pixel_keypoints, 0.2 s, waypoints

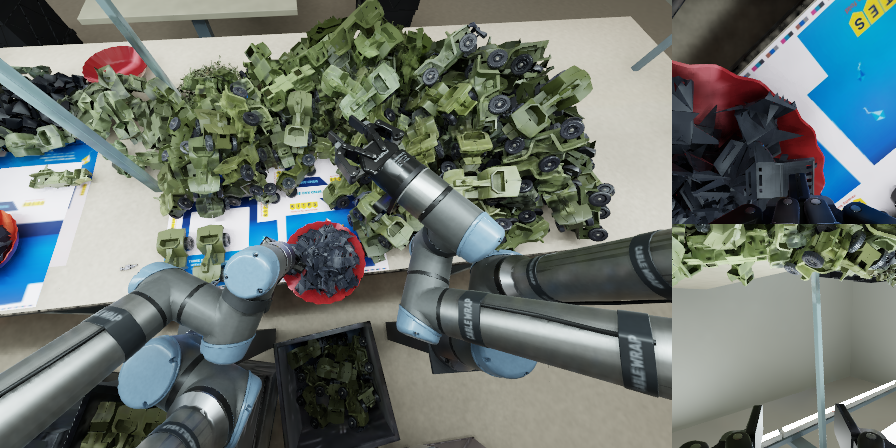R 14 -180 457, -69 -67 26, -72 64 -27, 52. L -132 79 674, -1 2 100, -81 -59 0, 2. Camera 759, 2 -37 -93

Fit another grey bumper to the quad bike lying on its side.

R554417500 L426527341443527371447530368
